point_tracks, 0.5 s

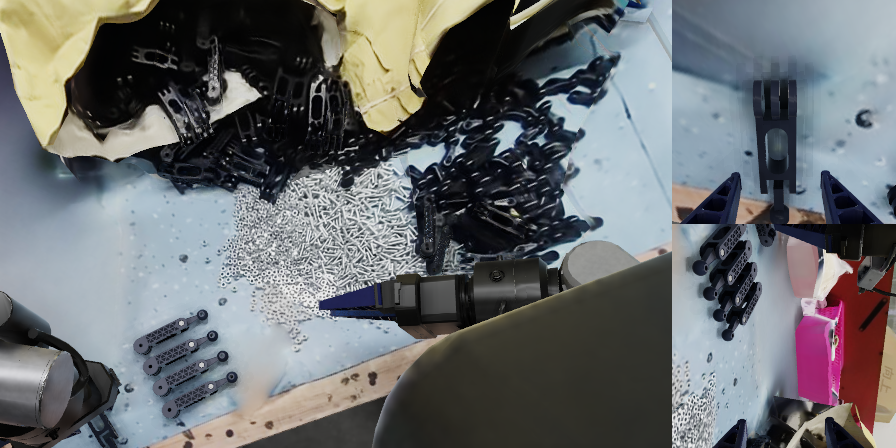R -3 96 881, -95 15 27, -30 -28 -91, 40. L -289 228 931, -1 31 95, 81 -56 19, 41. Camera 998, 0 -31 -95
0: (438.8, 296.7, 0.849)
1: (340.9, 314.8, 0.909)
2: (324.4, 305.3, 0.854)
10: (56.9, 408.4, 0.817)
11: (112.8, 401.6, 0.936)
12: (68.1, 432.9, 0.925)

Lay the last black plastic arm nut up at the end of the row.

0: (438.8, 296.8, 0.849)
1: (340.9, 314.9, 0.909)
2: (324.3, 305.3, 0.854)
10: (61.2, 409.8, 0.834)
11: (115.7, 402.9, 0.953)
12: (71.4, 434.0, 0.942)
